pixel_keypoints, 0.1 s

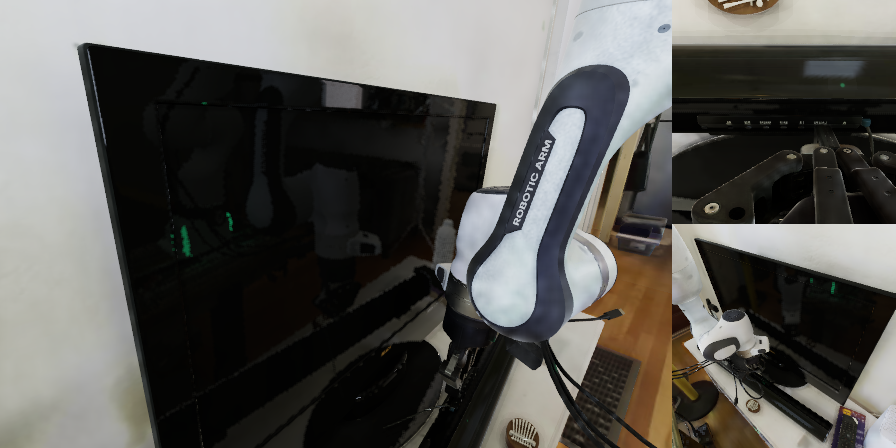R 196 276 549, -7 93 35, -63 23 -74, 0. Camera 524, 1 -95 -31

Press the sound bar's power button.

R630661504618743503614754503
